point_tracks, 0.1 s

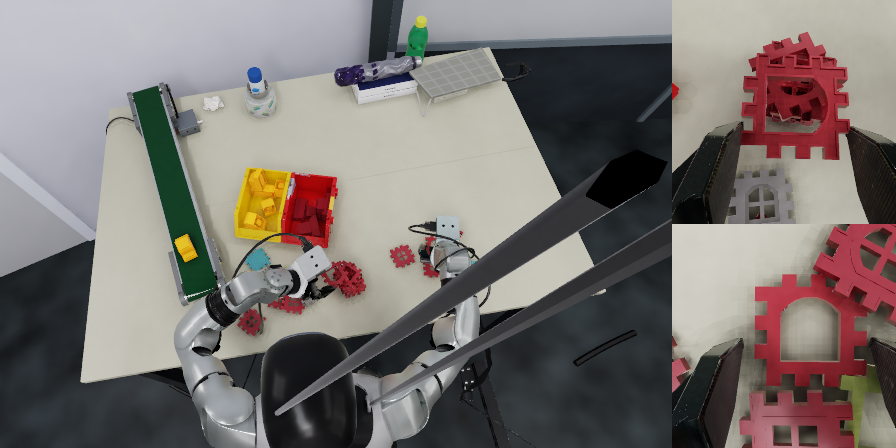R 244 61 1070, 4 -14 99, 100 6 -3, 62. L -21 115 946, 64 1 77, 47 78 -41, 51. Camera 1004, -1 -44 -90
0: (446.8, 260.0, 0.951)
1: (419.6, 248.1, 1.071)
2: (453.6, 250.2, 1.068)
10: (285.7, 282.6, 0.854)
11: (334.2, 291.7, 0.931)
12: (318.7, 264.1, 0.961)

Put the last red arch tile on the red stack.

0: (446.9, 259.9, 0.951)
1: (419.4, 248.0, 1.071)
2: (453.9, 250.2, 1.068)
10: (300.4, 279.4, 0.870)
11: (344.0, 284.5, 0.953)
12: (333.5, 266.2, 0.972)
